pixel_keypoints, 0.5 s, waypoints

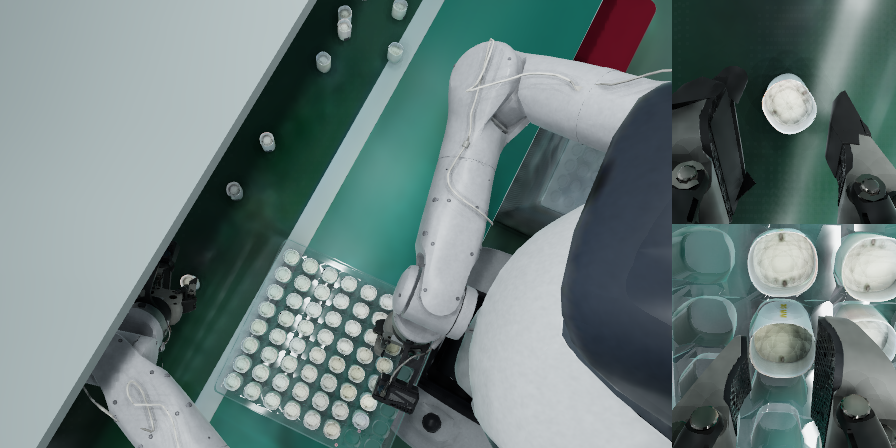R 103 221 931, -13 48 87, -93 -37 6, 28. L -279 104 937, 10 -33 94, 98 19 -3, 33. Camera 1011, 0 -18 -98

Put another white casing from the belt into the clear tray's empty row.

R574654509562686509552680507 L319634500363590500332581500
